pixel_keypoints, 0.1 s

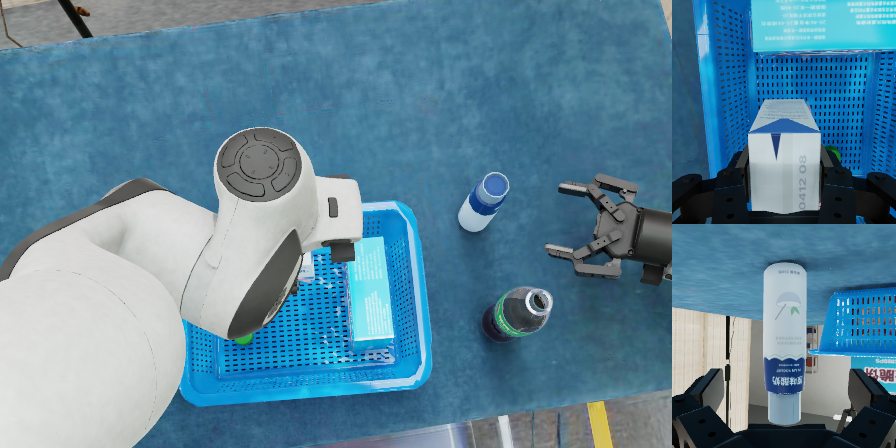R 315 -8 1011, -92 -20 32, -29 93 -24, 85. L -60 36 891, 1 26 97, 8 96 -26, 38. Camera 1086, 0 -26 -97

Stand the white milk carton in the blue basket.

R808517500726439501711544499 L448502502455551508454527497
